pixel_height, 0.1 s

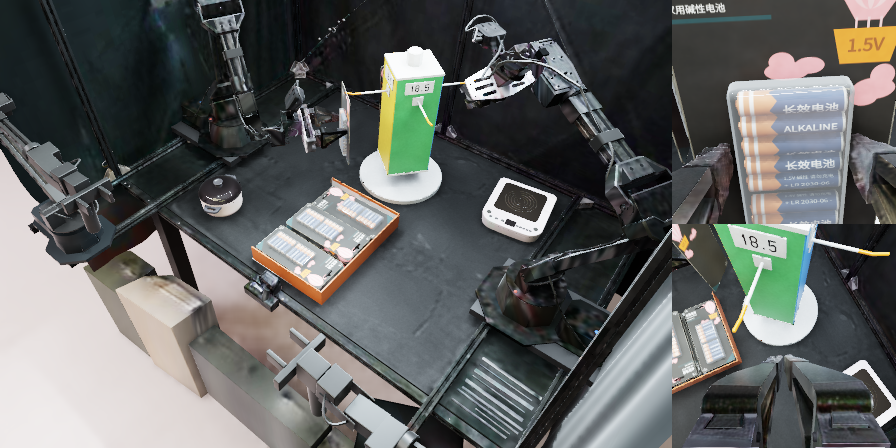R 287 608 919, -27 80 53, 89 1 45, 0. L 9 764 1062, 98 1 19, 19 3 -98, 50. Camera 963, 0 73 69, 100 0 0

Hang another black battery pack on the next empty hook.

R473104355 L346126197499500500487
